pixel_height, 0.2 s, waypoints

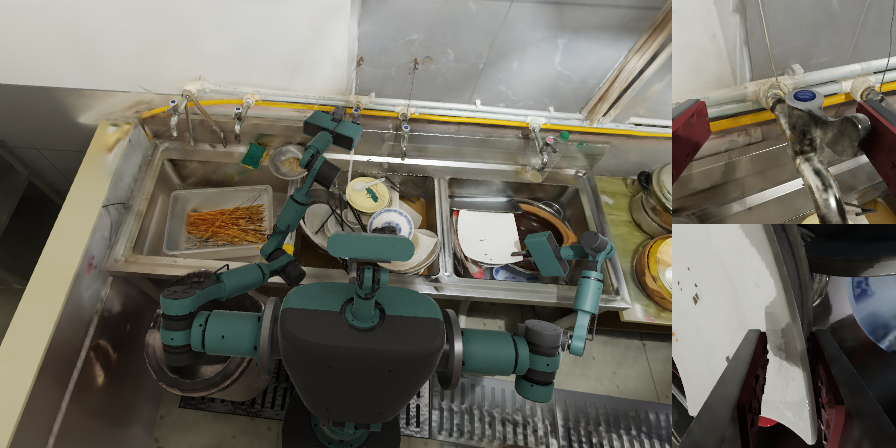R 651 1278 541, -54 81 25, 54 56 -63, 16. L 47 915 849, 39 34 85, 91 0 -41, 63. Camera 1464, 1 89 46, 100 -2 0

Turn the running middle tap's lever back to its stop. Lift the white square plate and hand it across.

R517257185500500500484 L346115550500499501498
